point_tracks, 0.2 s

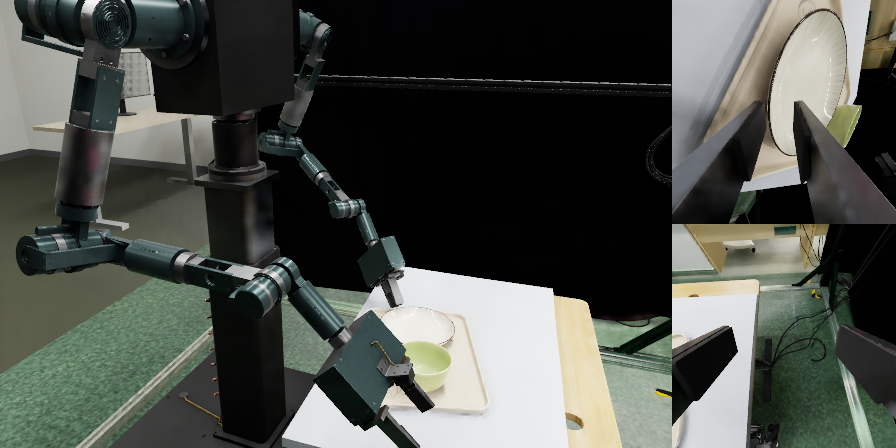R 114 282 704, 66 75 0, -38 33 -86, 80. L 157 203 1306, 33 89 -32, 36 -44 -82, 21. Base. Camera 690, 0 -94 -34
0: (359.8, 359.6, 0.704)
1: (423.9, 400.3, 0.747)
2: (407.1, 448.3, 0.660)
10: (379.4, 259.7, 1.345)
11: (399.4, 298.7, 1.289)
12: (392.2, 303.5, 1.323)
base: (0.000, 0.000, 0.000)

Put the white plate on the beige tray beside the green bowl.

0: (360.0, 359.6, 0.704)
1: (424.0, 400.3, 0.747)
2: (407.3, 448.3, 0.660)
10: (378.5, 245.6, 1.336)
11: (398.5, 284.3, 1.281)
12: (391.3, 289.5, 1.314)
